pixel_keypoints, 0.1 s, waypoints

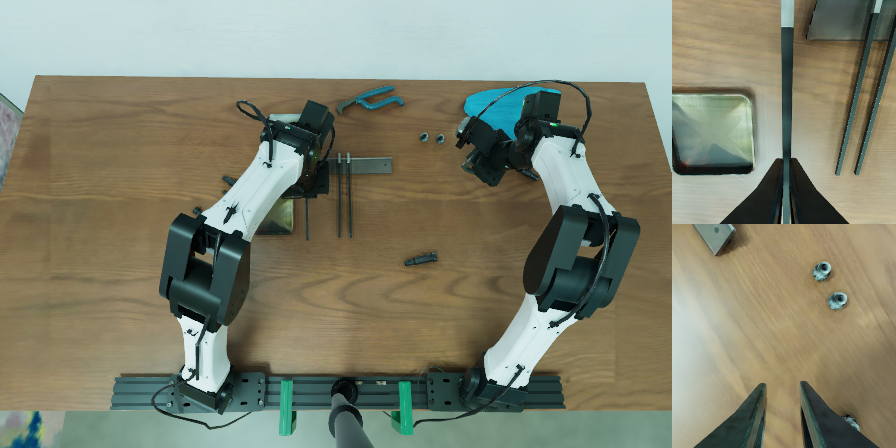R 292 -135 920, -37 -2 93, 56 -81 20, 20. L -63 -71 884, 1 20 98, 100 -4 0, 4. Camera 909, 2 -34 -94

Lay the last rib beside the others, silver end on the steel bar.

R696392495646411493653388492 L483410495488435497479436496
